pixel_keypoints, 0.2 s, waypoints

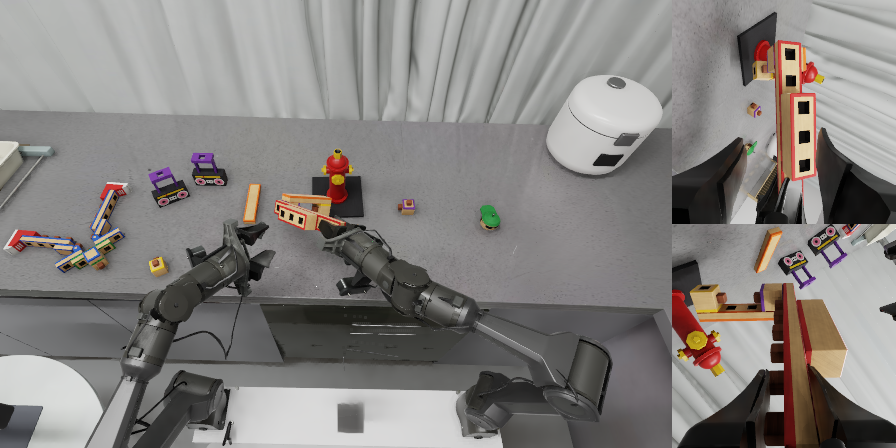R -12 5 773, -60 -46 66, -74 0 -67, 27. L -142 33 763, 54 -42 73, -6 -88 -46, 54. Camera 870, 0 -55 -83

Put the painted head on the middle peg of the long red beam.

R529555509496508498488510523 L393567517436497511444549509
